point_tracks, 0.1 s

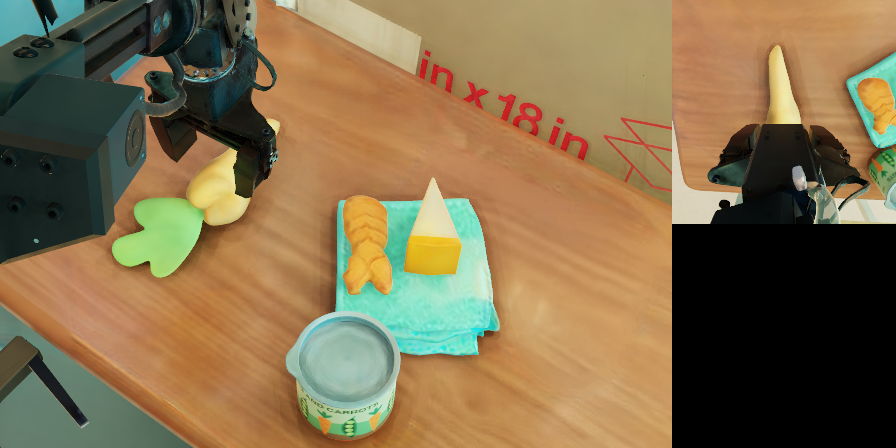R -83 -45 691, -1 57 82, 85 44 -30, 51. Camera 606, 0 -56 -83
0: (197.1, 29.8, 0.592)
1: (173.6, 136.4, 0.701)
2: (257.3, 179.8, 0.680)

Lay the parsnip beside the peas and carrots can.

0: (199.6, 48.8, 0.604)
1: (176.2, 149.7, 0.714)
2: (259.0, 193.1, 0.693)
